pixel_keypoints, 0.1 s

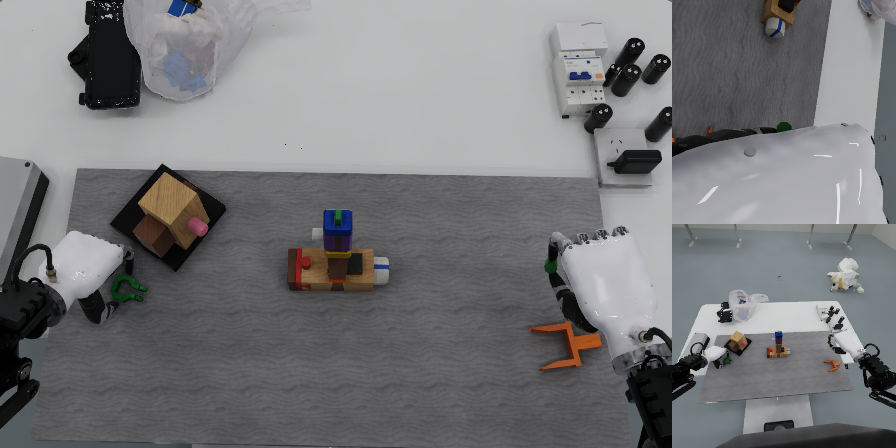R 259 51 817, -49 -11 87, -15 -97 -21, 13, tips -55 118 183, -63 158 202, -63 120 151, -83 124 141, -103 129 132. L -305 90 969, 32 43 84, 27 -90 35, 41, tips 36 108 188, 38 184 198, 43 127 147, 64 131 139, 85 135 132. Camera 977, 0 -36 -93

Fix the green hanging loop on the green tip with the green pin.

R800591500714574498713551502t500500500i500500500m500500500 L234547502296569501280622503t500500500i500501500m500500500
